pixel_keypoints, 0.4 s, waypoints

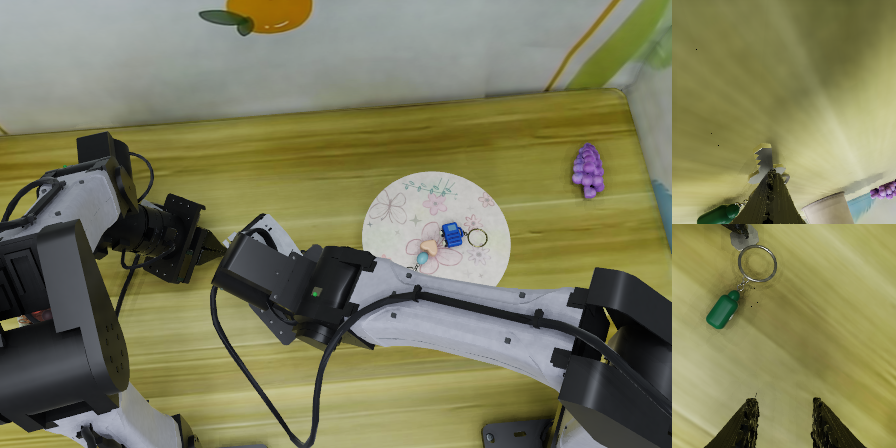R -56 78 798, -21 0 98, 74 -65 16, 28. L -152 35 864, 59 22 77, 32 -95 2, 0. Camera 834, 0 -36 -93

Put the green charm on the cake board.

R429620515409589514441571510 L314517505387538506383559505
